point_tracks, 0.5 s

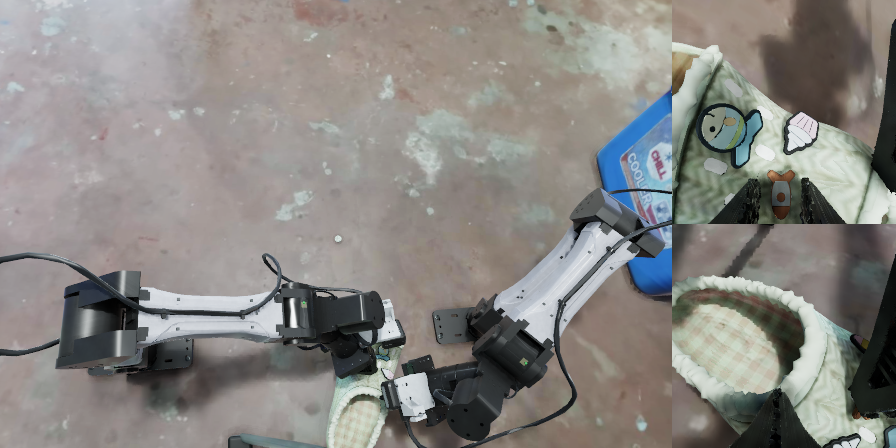R 90 302 720, -77 37 52, -23 -92 31, 0. L 61 258 755, 50 63 60, 19 60 -78, 23. Camera 883, 4 -35 -93
0: (449.7, 384.9, 0.657)
1: (388.9, 402.3, 0.717)
2: (385.8, 390.3, 0.723)
10: (337.0, 334.3, 0.683)
11: (372.4, 374.9, 0.738)
12: (366.5, 354.8, 0.771)

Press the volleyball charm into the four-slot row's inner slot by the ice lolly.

10: (328.7, 249.4, 0.695)
11: (364.0, 298.6, 0.745)
12: (366.3, 275.1, 0.780)
